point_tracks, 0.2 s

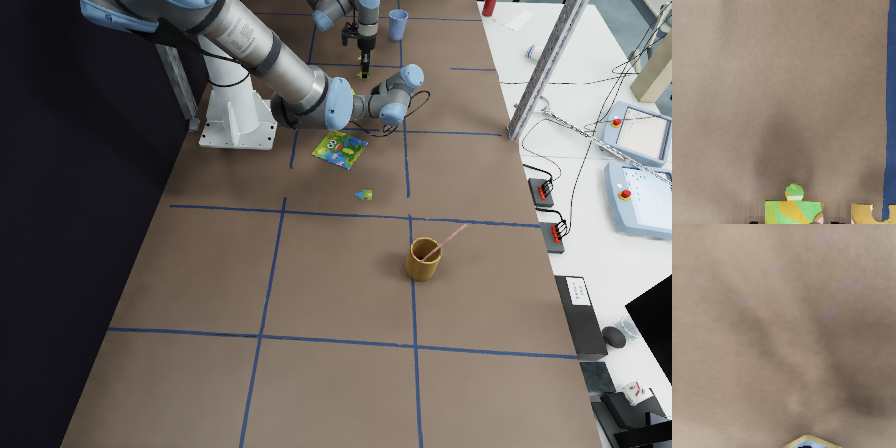R 95 -444 1506, -50 8 86, -65 63 -43, 0. L 120 -634 1642, 0 57 82, 6 -82 57, 51. Camera 1004, 0 -57 -82
0: (379.4, 96.7, 1.403)
1: (362.4, 106.6, 1.511)
2: (359.1, 109.2, 1.502)
10: (366.5, 44.8, 1.544)
11: (364.8, 67.0, 1.662)
12: (364.5, 77.2, 1.622)

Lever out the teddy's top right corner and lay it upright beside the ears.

0: (379.3, 98.2, 1.404)
1: (362.3, 108.0, 1.512)
2: (359.0, 110.7, 1.503)
10: (366.4, 40.8, 1.529)
11: (364.8, 63.2, 1.649)
12: (364.3, 73.9, 1.606)
